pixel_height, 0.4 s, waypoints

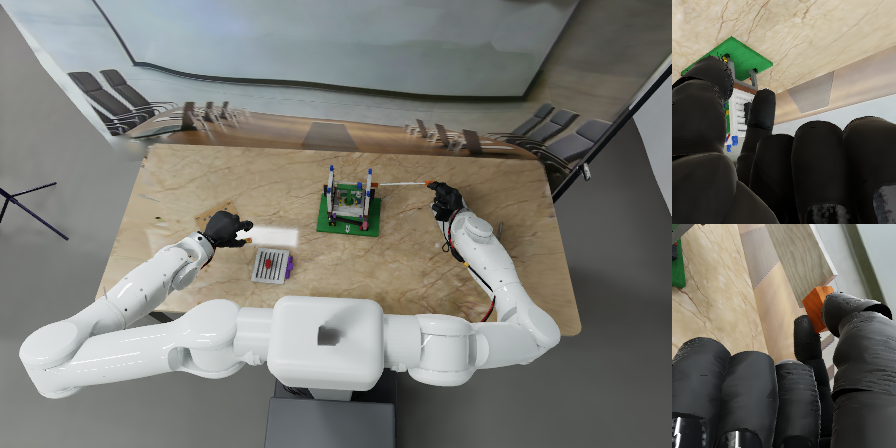R 295 1095 726, -51 -39 77, -12 -85 -51, 14, tips 13 -133 184, 13 -157 185, -3 -130 114, 11 -124 105, 25 -126 96. L -278 1069 529, 45 89 6, 22 -17 96, 26, tips -15 140 200, -14 163 188, -25 138 99, -4 131 97, 12 130 94. Camera 1308, -1 88 47, 100 1 0

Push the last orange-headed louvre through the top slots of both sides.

R427184202499507508486t500500500i500500500l500500500 L246236240500500500501t500500500i500500500
